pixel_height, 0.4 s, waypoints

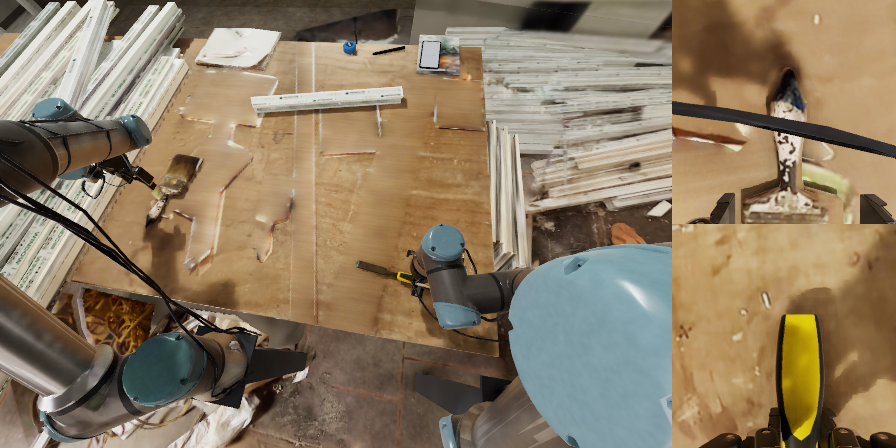R 174 839 204, 0 100 0, -33 0 -94, 29. L -697 745 517, 0 100 0, -95 0 30, 87. Camera 859, -7 90 42, 100 8 0

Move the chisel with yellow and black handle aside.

R416280019500500500525 L143184114500500500501
